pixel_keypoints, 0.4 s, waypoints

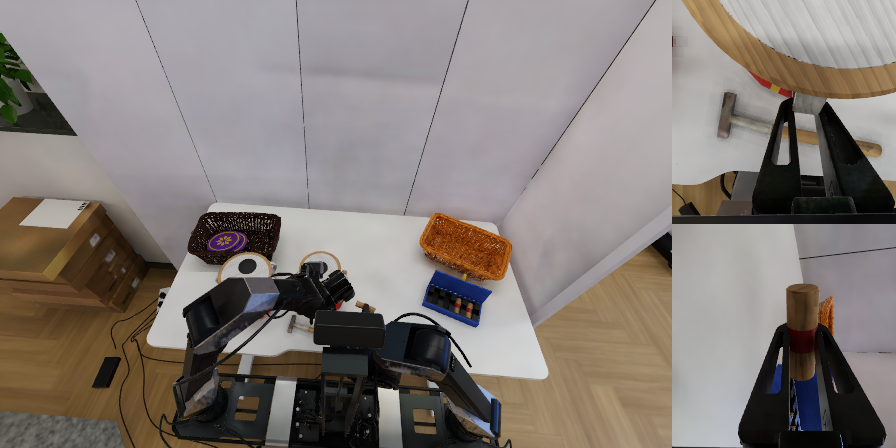R 85 249 870, 12 -61 78, 23 -75 -62, 17. L -56 220 861, -2 19 98, 100 1 2, 15. Camera 928, 2 -65 -76

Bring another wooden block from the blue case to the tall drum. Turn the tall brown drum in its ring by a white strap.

R509690480507630470508624477 L481616503491611503474611503
